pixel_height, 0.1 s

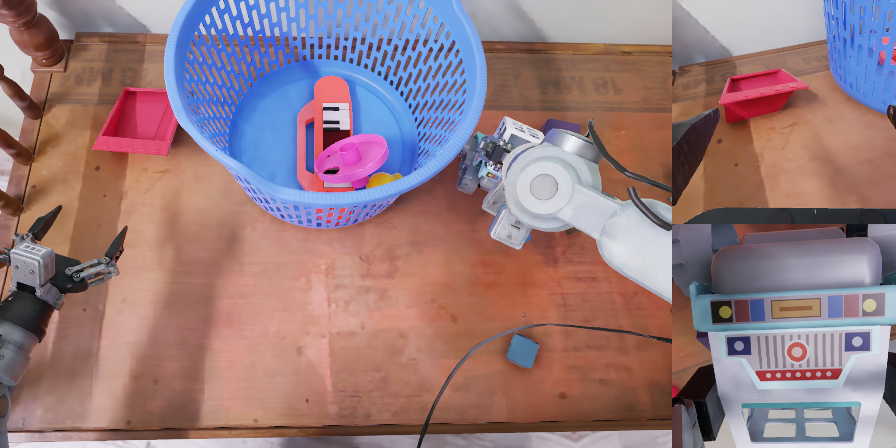R 322 701 393, 23 78 58, -91 -4 41, 77. L -324 696 270, 26 26 93, 96 4 -28, 101. Camera 865, 5 93 36, 100 -5 0

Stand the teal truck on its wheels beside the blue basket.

R503175142497500500459
